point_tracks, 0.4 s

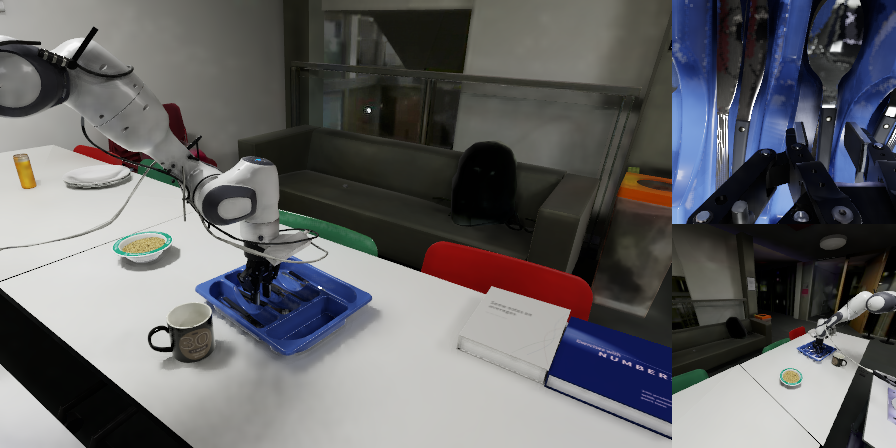R -183 176 1034, -5 91 40, -53 31 -79, 36. Camera 624, 2 -91 -41
0: (260.2, 252.7, 0.986)
1: (268.7, 291.4, 1.056)
2: (253.3, 301.6, 1.012)

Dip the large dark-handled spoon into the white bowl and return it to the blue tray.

0: (257.7, 256.7, 0.987)
1: (267.6, 294.7, 1.058)
2: (252.0, 305.4, 1.015)
